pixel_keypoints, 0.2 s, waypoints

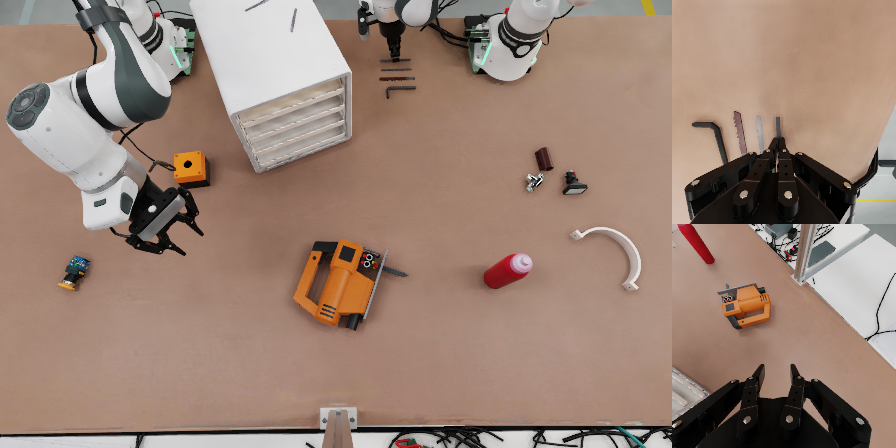R -292 32 791, 31 53 79, -60 75 -27, 45. L 184 -514 1235, 21 32 92, -3 -94 33, 6. Camera 1010, -1 -34 -94

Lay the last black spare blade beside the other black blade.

R313474500364508499343542501 L556207501559244503560260499
